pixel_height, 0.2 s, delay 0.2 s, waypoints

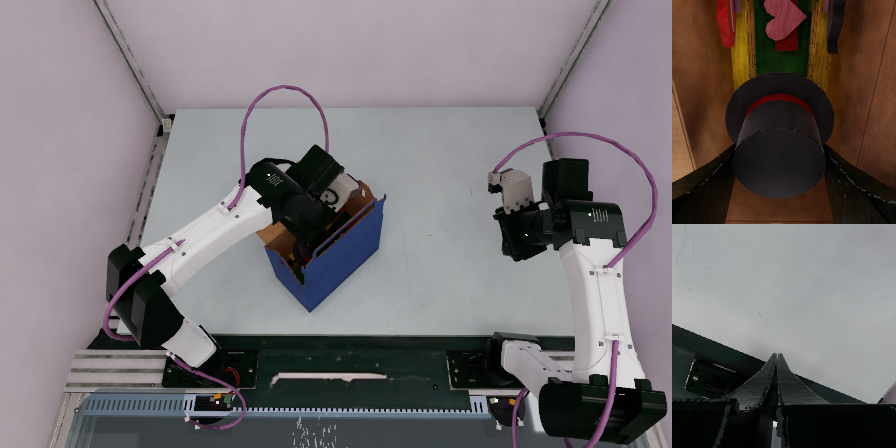R 313 737 358, -20 88 43, 91 0 42, 0. L -66 763 396, 27 93 25, 69 0 -72, 62. Camera 941, -2 87 49, 100 3 0

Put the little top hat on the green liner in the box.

R505248203500501500500 L317242159503500497495
